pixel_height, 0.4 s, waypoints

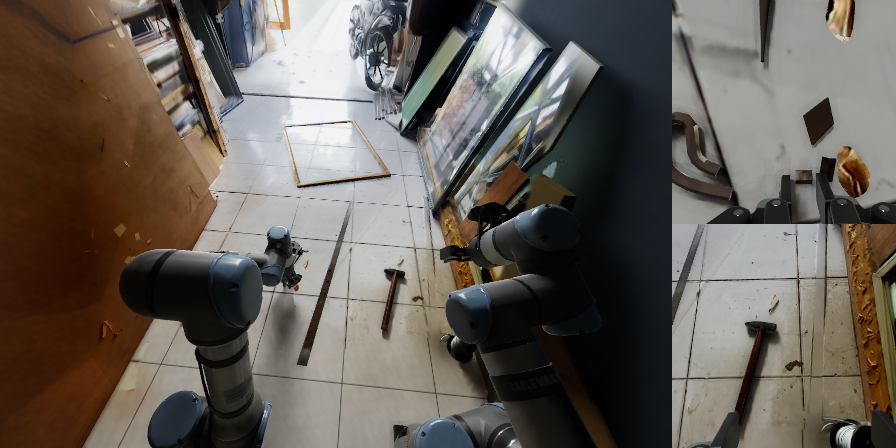R 353 562 429, 4 89 45, 100 1 -9, 88. L -167 971 598, 0 100 0, 95 0 -32, 21. Camera 986, 2 71 70, 100 -3 0

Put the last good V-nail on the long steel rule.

L288284013499501500480
